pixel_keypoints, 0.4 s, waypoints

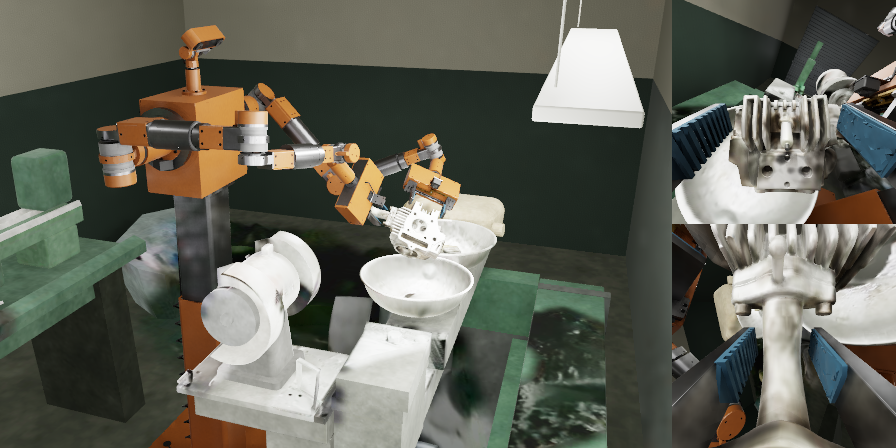R 120 -28 1928, 49 52 70, -38 85 -36, 42. L 257 -50 1943, -22 53 -82, -91 -41 -2, 88. Camera 880, 0 -94 -34

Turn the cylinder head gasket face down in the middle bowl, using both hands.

R523450500544481496542490504 L594450490578474490600489489
